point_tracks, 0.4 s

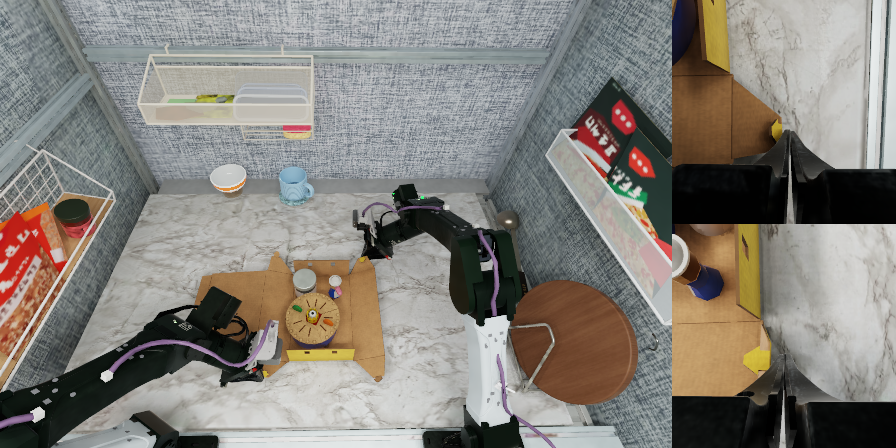R 77 90 911, -80 40 45, 1 -74 67, 0. L -163 330 705, 67 55 50, 0 67 -74, 0. Camera 806, 1 -65 -76
0: (402.0, 240.3, 0.857)
1: (363.7, 259.5, 0.904)
2: (363.4, 253.6, 0.918)
10: (212.3, 358.0, 0.645)
11: (259.3, 382.2, 0.698)
12: (260.8, 372.7, 0.713)

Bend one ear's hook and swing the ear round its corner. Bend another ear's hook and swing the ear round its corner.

0: (402.2, 242.1, 0.837)
1: (363.5, 261.8, 0.886)
2: (363.1, 255.8, 0.899)
10: (216.0, 345.4, 0.651)
11: (263.6, 366.3, 0.710)
12: (264.9, 357.0, 0.723)
